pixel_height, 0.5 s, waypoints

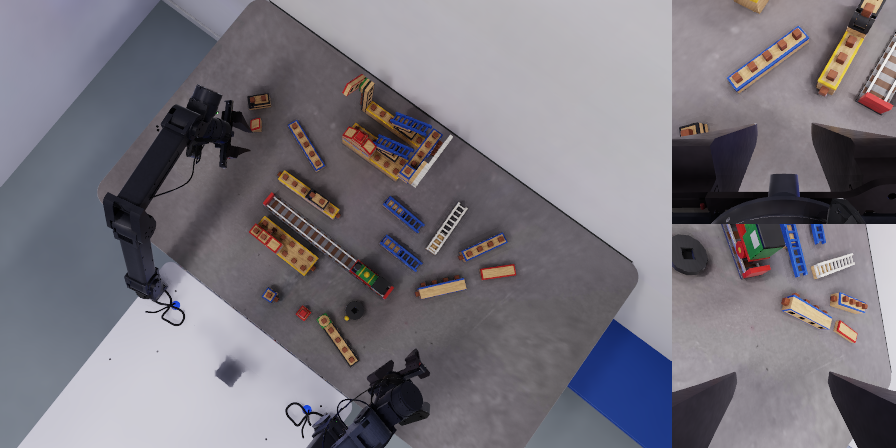R 154 1343 -150, 34 76 55, 69 -60 40, 76. L -241 1377 402, 54 84 2, -10 8 -99, 44. Camera 1526, -1 99 13, 100 1 0

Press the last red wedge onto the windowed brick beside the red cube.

R404358183 L247121065490487505500
